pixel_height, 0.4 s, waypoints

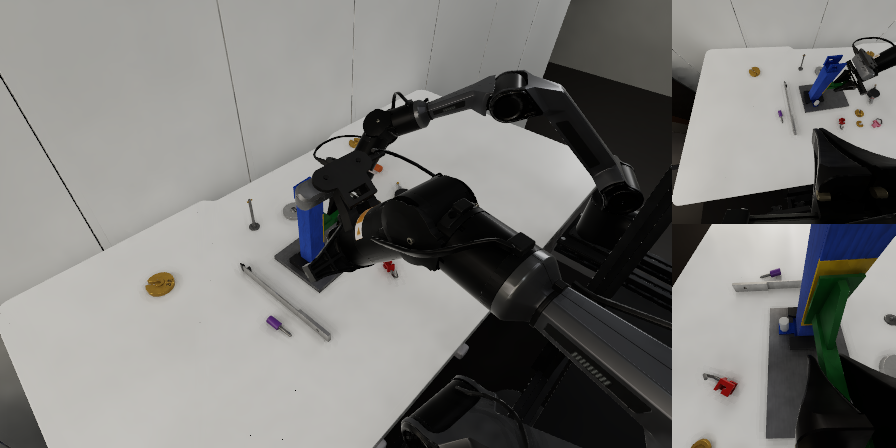R -1 610 650, -46 73 -50, -73 1 68, 23. L -3 394 362, -40 76 51, 77 -3 64, 0. Camera 686, 0 69 72, 100 0 0

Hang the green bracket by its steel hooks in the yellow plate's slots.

R341205107498498502501 L334250291500500500500
